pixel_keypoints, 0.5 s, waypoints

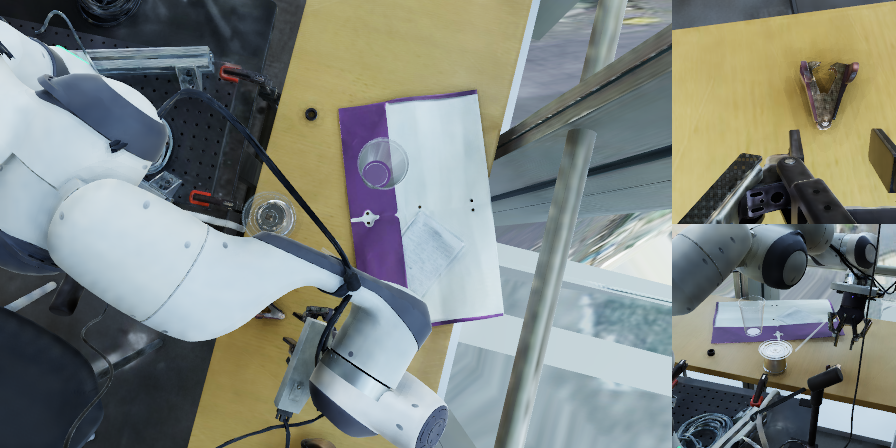R -79 194 790, -58 -18 79, 37 -93 6, 46. Camera 867, 0 -4 -100

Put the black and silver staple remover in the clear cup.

R470673574432656567449607565
